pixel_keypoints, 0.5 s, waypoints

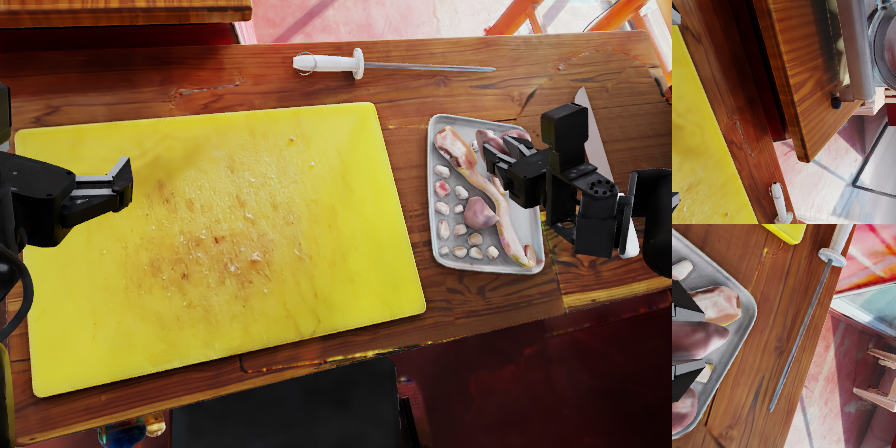R 260 -117 752, -30 -52 80, 92 -39 9, 29. L -263 -79 476, 3 -60 80, 95 26 16, 107. Camera 705, 24 -26 -93

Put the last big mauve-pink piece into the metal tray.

R788510480716452478738446487
